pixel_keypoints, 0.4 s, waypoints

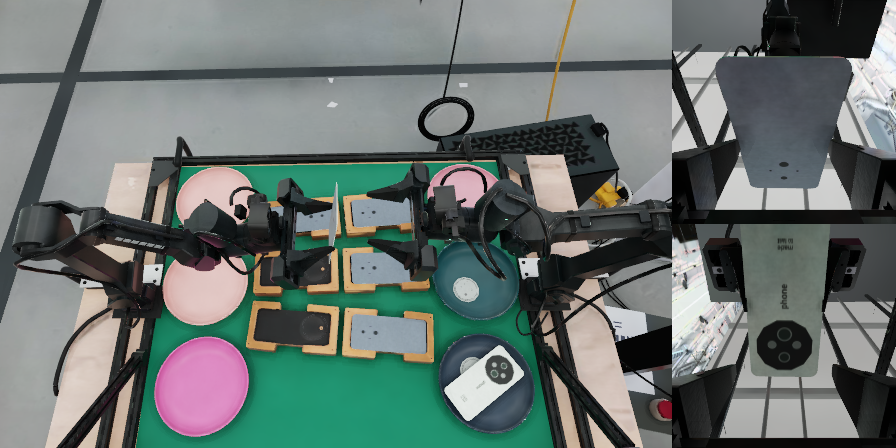R 60 -10 680, -99 -7 -13, -1 90 -43, 79. L -12 6 713, 94 -14 -32, 1 -90 43, 73. Camera 989, -2 -42 -91

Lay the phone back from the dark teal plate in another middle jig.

R642465391560445467562518473 L396489403471473464470517487
